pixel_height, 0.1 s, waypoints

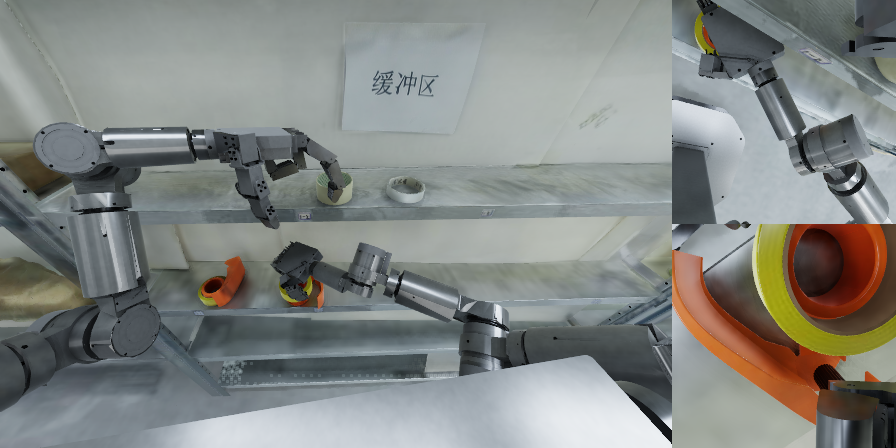R -115 613 443, 12 99 1, 37 -4 -93, 95, tips -58 -41 149, -93 -156 147, -61 -163 144, -6 -90 63. L -68 230 329, 18 91 -36, 67 16 73, 103, tips -59 58 143, -83 173 130, -62 200 127, -11 105 32. Base. Head -8 40. Camera 693, 0 64 77, 100 -1 0

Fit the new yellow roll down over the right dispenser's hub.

R299282078500500500496t500500500m500500500r500500500 L297204462500500500502t500501500i501498500m500500500r500500500 B500500500 E502499
